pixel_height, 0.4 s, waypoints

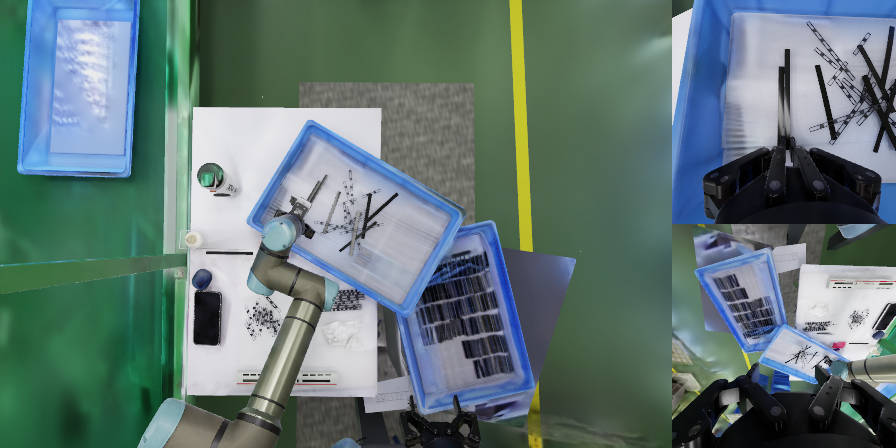R 203 888 -329, 2 88 48, -100 1 2, 88. L -112 1283 59, 8 98 15, 86 1 -52, 9. Camera 1323, 0 100 4, 100 0 0

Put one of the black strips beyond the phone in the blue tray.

L298221061500500500513
